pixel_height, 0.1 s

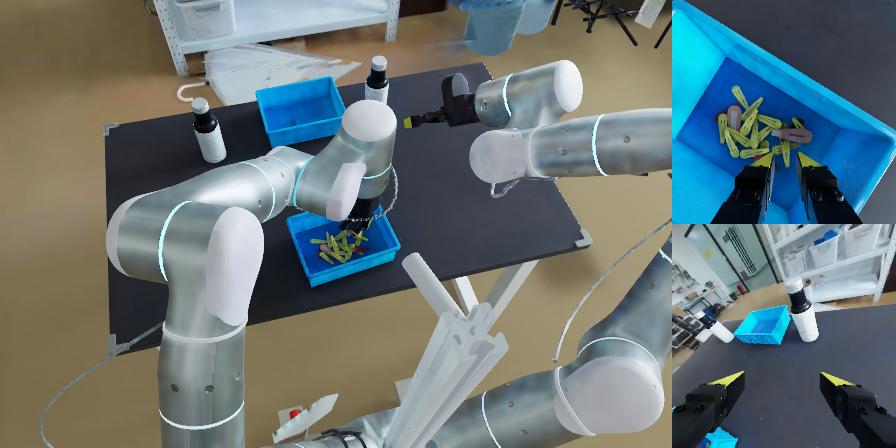R 209 923 880, -63 67 39, 75 39 53, 85. L 59 1035 642, 0 100 0, 61 0 79, 23. Camera 1091, 0 85 53, 100 0 0

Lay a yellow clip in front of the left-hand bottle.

L361234036499501500499
